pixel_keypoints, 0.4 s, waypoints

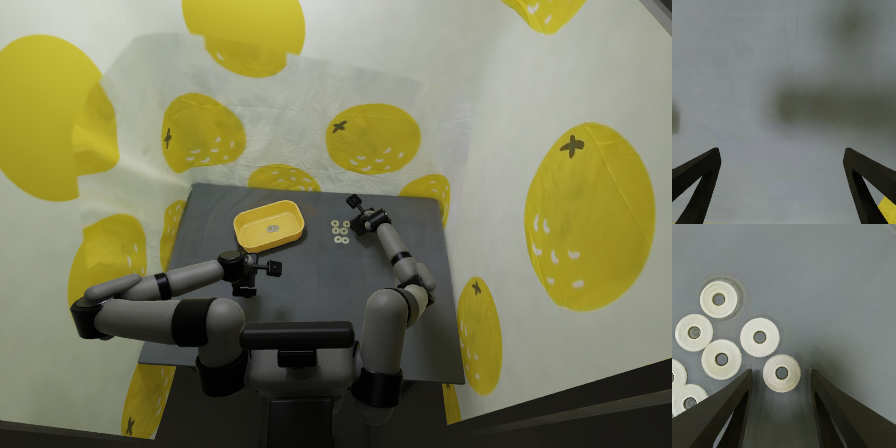R 80 2 1378, -35 13 93, 77 -52 36, 43. L -273 184 1119, -4 55 83, 6 83 -55, 89. Camera 1167, 2 -55 -83

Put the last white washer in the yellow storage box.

R533497507512510504527496508
